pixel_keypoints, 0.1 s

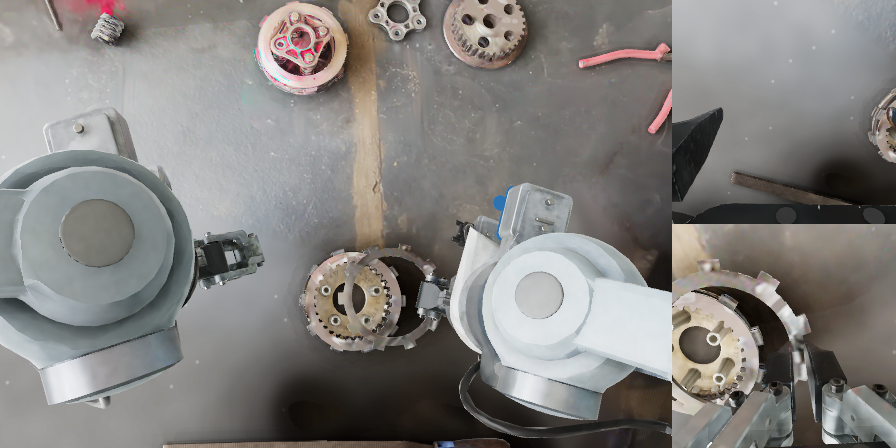R 111 90 646, -9 13 99, 96 28 5, 9. L -139 51 553, -10 12 99, 95 -30 13, 101. Camera 699, 10 -13 -99

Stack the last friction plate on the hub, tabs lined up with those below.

R615628501575621501592629501 L326571493416549495286610494
